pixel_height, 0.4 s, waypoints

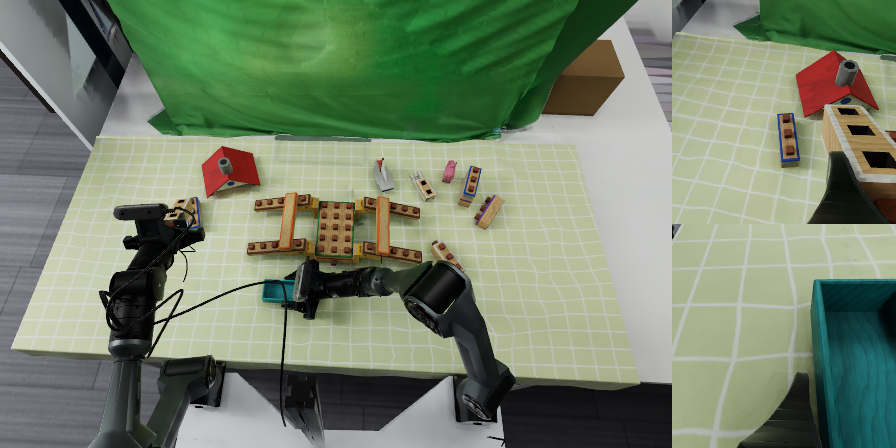R -121 964 302, -84 55 5, 5 0 100, 65. L -329 717 376, -9 55 83, 99 -2 12, 31. Camera 977, 0 89 46, 100 0 0

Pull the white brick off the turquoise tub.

R288262119520510514501 L175220260500500500469
